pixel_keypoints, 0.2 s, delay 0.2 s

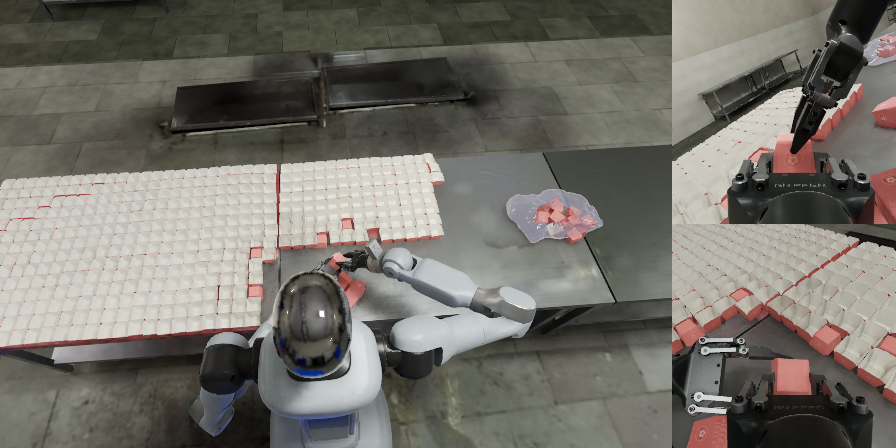R 17 136 1404, -61 3 79, 62 -60 50, 42. L 4 147 1417, 56 -55 62, 70 71 -1, 47. Camera 1428, 0 -52 -85

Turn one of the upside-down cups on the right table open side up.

R527552489501560487512540493 L483586500506563500496549500
